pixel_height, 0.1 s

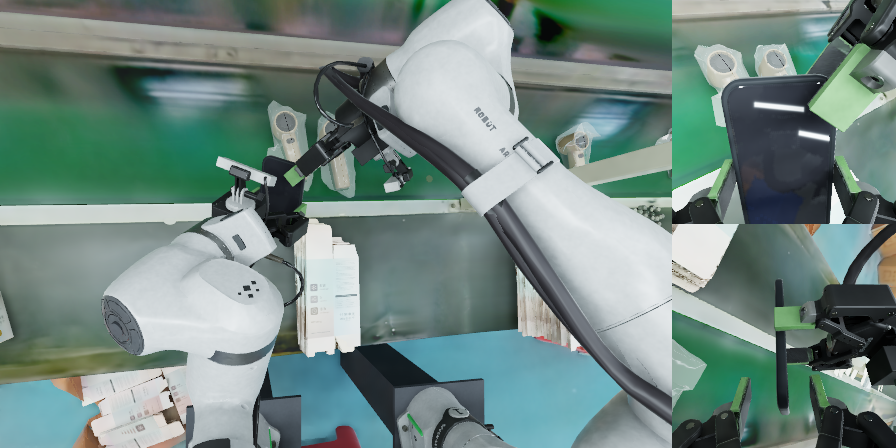R 90 613 108, -55 71 -45, -56 -71 -44, 51. L 62 665 63, 53 72 45, 85 -41 -34, 79. Camera 854, 23 97 3, 97 -23 0

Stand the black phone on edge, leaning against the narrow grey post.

R295176228500500503501 L281199190500500500460
